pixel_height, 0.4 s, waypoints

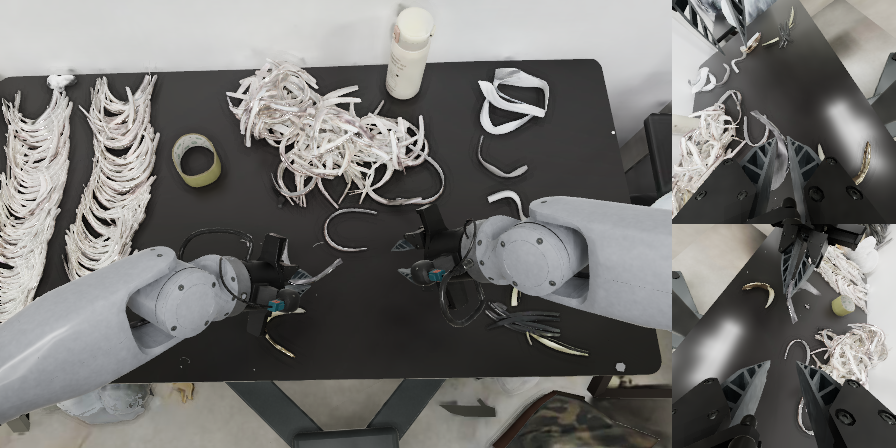R 94 762 211, -56 81 18, -33 -42 85, 29. L -50 806 190, 58 78 25, -20 43 -88, 12. Camera 925, 0 94 33, 100 0 0

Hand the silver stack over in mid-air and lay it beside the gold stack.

R433256148485547498505 L234315097480449488488
